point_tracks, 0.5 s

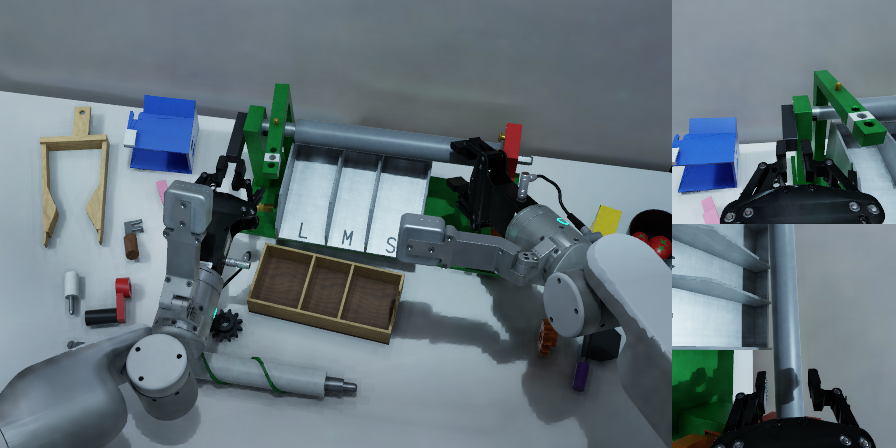R 137 -60 1067, -38 -49 79, 4 -86 -51, 37. L -118 -59 1101, 20 -83 52, 98 15 -14, 14. Camera 1043, 0 -49 -87
0: (521.4, 222.4, 0.972)
1: (459.7, 191.7, 1.081)
2: (465.5, 144.7, 1.052)
10: (201.2, 262.7, 1.039)
11: (244.9, 173.3, 1.099)
12: (215.9, 169.0, 1.103)

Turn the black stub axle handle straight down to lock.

0: (521.4, 222.3, 0.972)
1: (459.7, 191.6, 1.081)
2: (465.5, 144.8, 1.052)
10: (188.5, 220.4, 1.005)
11: (234.0, 144.9, 1.083)
12: (216.6, 141.3, 1.086)
